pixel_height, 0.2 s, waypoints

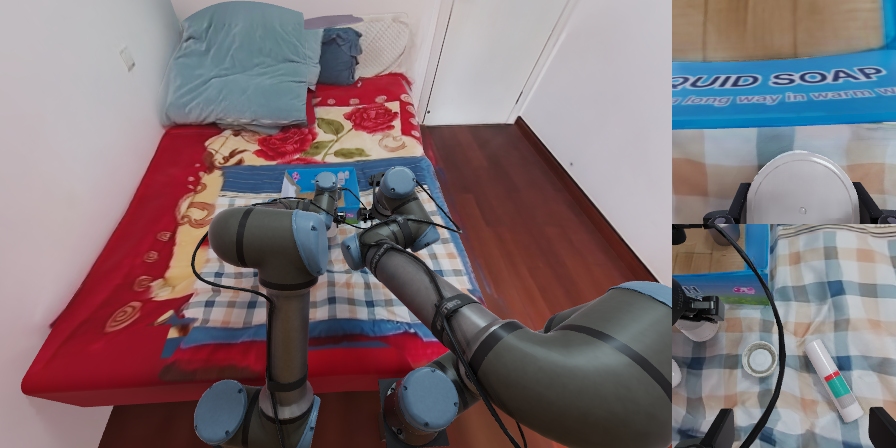R 120 704 609, -2 90 44, 100 0 4, 88. L -58 914 762, -1 98 21, 100 1 3, 65. Camera 987, -2 76 65, 100 3 0

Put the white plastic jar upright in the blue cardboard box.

R362227173496500499500 L327207190501500500461
